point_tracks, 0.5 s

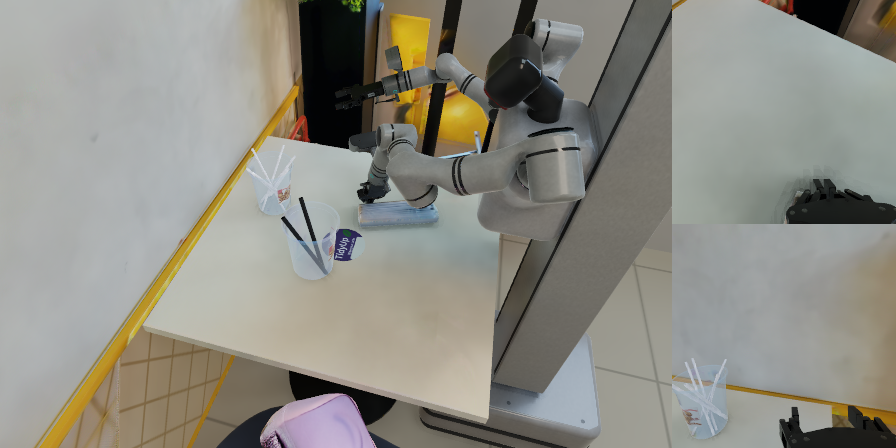R 13 -378 1445, -95 21 22, 0 -70 71, 64. L 97 -68 1385, -11 42 90, 95 -23 22, 8. Camera 963, 0 -70 -71
0: (378.8, 88.8, 1.419)
1: (340.4, 107.0, 1.415)
2: (340.3, 92.6, 1.475)
10: (376.9, 179.9, 1.277)
11: (373.6, 199.4, 1.388)
12: (364.7, 201.5, 1.382)

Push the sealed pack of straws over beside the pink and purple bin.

10: (374.3, 195.4, 1.234)
11: (372.9, 216.0, 1.343)
12: (363.8, 217.9, 1.338)
